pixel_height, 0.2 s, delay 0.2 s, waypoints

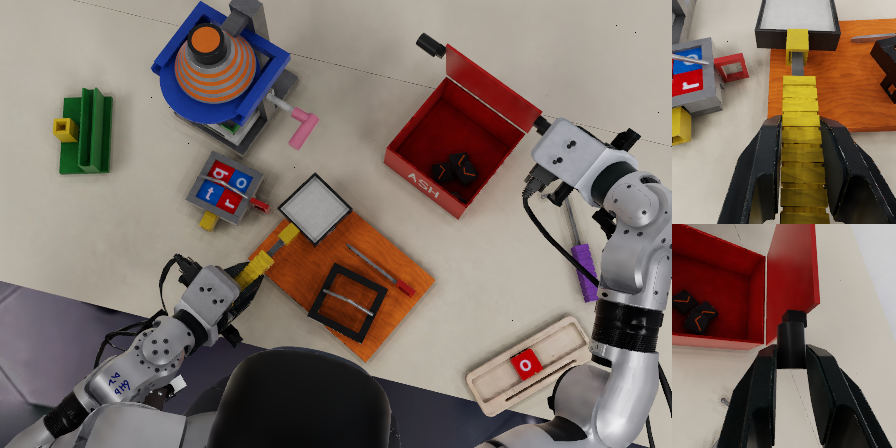R 247 741 280, -31 62 72, 54 -50 67, 17. L -108 870 144, 58 47 66, 74 4 -67, 20. Camera 911, 0 97 23, 100 0 0

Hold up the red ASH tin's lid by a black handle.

R555136170500501500490 L258283035498498497486
